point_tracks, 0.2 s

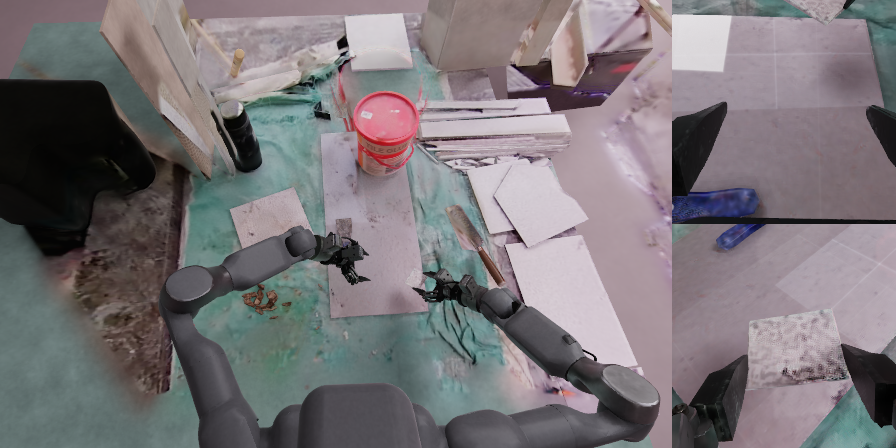R 284 195 1337, -58 -11 81, 60 -72 34, 64. L 108 144 1306, 73 29 62, 3 89 -45, 88. Camera 1383, -2 -43 -90
0: (448.3, 289.9, 1.240)
1: (413.0, 291.0, 1.322)
2: (426.2, 271.8, 1.351)
10: (342.6, 258.8, 1.232)
11: (369.6, 283.0, 1.282)
12: (367.6, 252.4, 1.331)

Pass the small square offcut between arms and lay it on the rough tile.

0: (444.8, 285.4, 1.241)
1: (412.0, 285.7, 1.325)
2: (417.0, 274.9, 1.340)
10: (345.5, 258.0, 1.241)
11: (370.5, 285.0, 1.286)
12: (372.6, 254.4, 1.333)
